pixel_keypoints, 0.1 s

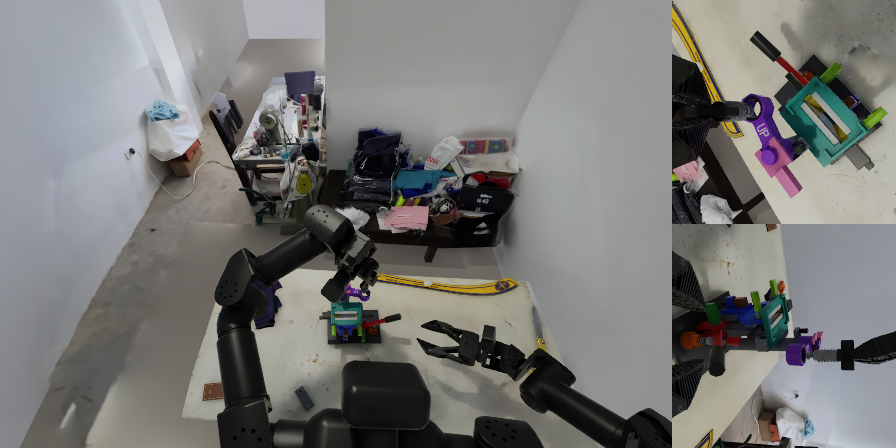R 263 339 1036, -87 -15 47, 44 -69 58, 43. L 93 166 1011, 19 41 89, -76 -52 40, 10. Camera 1182, 1 -63 -77

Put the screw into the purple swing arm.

R624682500581678497587648503 L529564503530579500534586504
